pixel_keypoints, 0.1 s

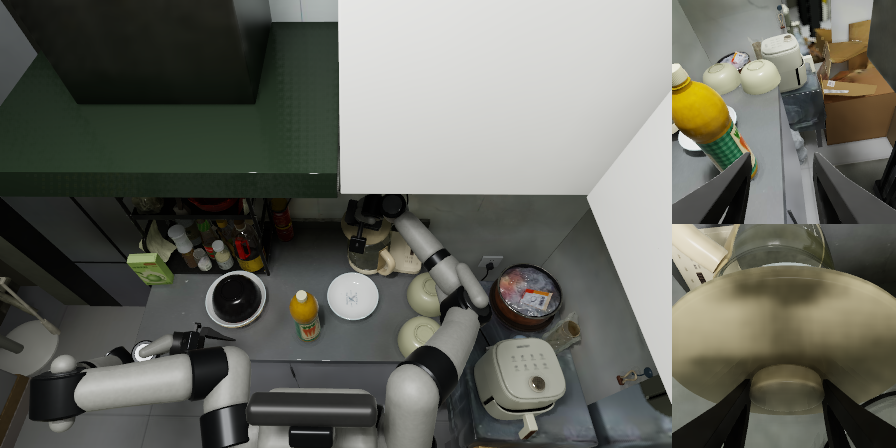R 89 -9 1207, 12 20 97, -97 -21 16, 44. L -265 310 1017, 96 16 22, -7 92 -39, 39. Camera 1290, -2 -56 -83

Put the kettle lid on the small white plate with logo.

R528496488539511491519507488 L344678500392706499396665501
